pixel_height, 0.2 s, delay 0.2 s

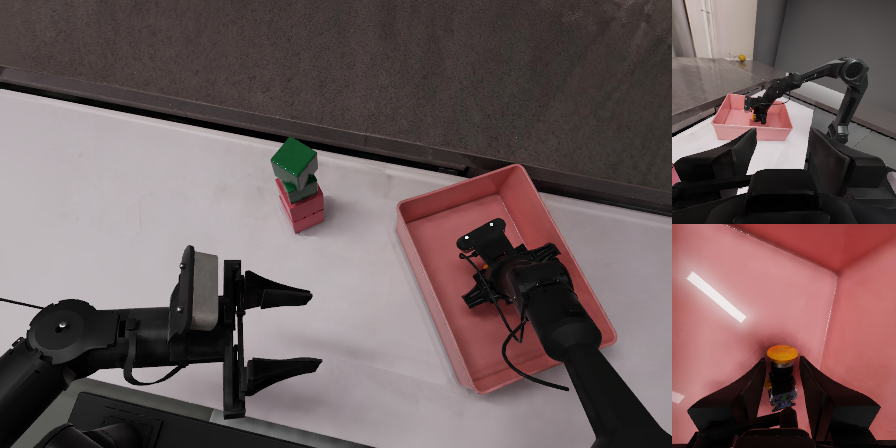R 284 718 186, 16 93 33, 83 -31 46, 43. L -33 462 57, 96 27 8, 15 -24 -96, 69. Camera 754, 0 94 35, 100 0 0

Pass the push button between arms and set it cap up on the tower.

R500272029500501501466 L302328292500500500499
